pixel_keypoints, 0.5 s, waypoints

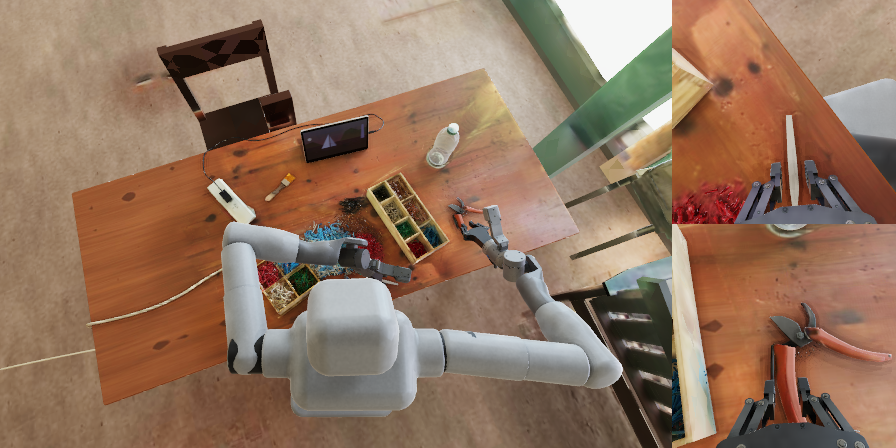R 461 5 1272, -22 -47 86, 96 -27 9, 22. L 163 192 1248, 45 38 81, -22 93 -31, 23. Camera 1271, 0 -31 -95

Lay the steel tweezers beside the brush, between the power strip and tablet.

R650528500624505500637499500 L534571513546596510548573513
